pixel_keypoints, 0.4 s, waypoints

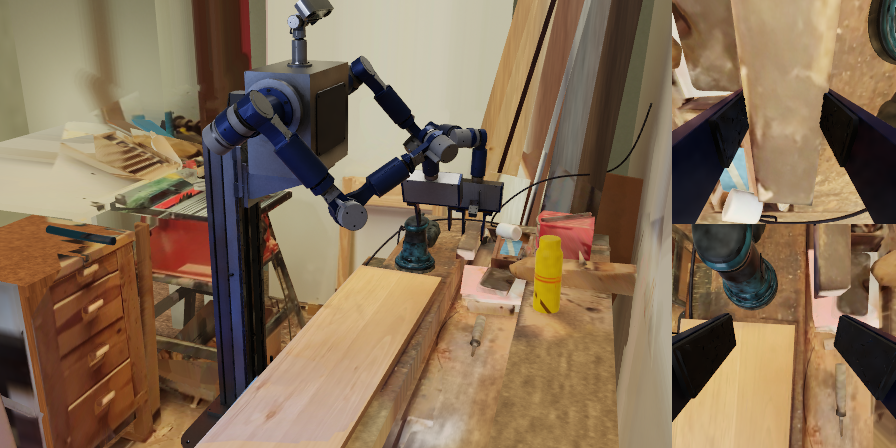R 272 -4 1857, 15 69 70, 95 11 -31, 77. L 418 34 2059, -1 94 35, -95 -12 30, 49. Base. Camera 884, 0 -94 -34

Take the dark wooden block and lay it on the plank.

R605464464590508466623514467 L632464450624521448633523454 B500500500
